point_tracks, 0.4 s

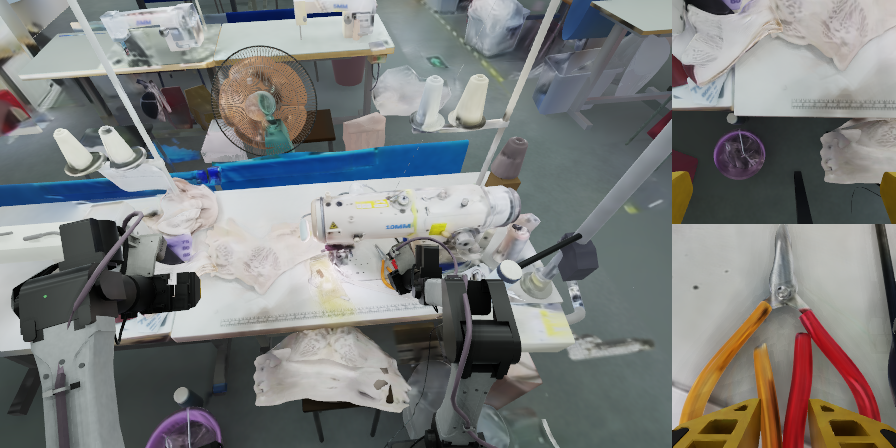R 183 146 985, -24 -2 97, 89 -40 22, 22. L -320 125 616, -5 18 98, 99 -8 7, 94. Camera 871, -2 -64 -77
0: (417.7, 281.2, 0.869)
1: (391.9, 276.8, 0.980)
2: (404.2, 270.5, 0.990)
10: (124.9, 294.2, 0.498)
11: (193.6, 289.3, 0.620)
12: (129.7, 295.4, 0.612)

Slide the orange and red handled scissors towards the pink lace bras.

0: (408.6, 299.8, 0.805)
1: (385.3, 290.6, 0.919)
2: (393.4, 286.7, 0.924)
10: (124.9, 294.1, 0.498)
11: (193.6, 289.2, 0.620)
12: (129.7, 295.3, 0.612)
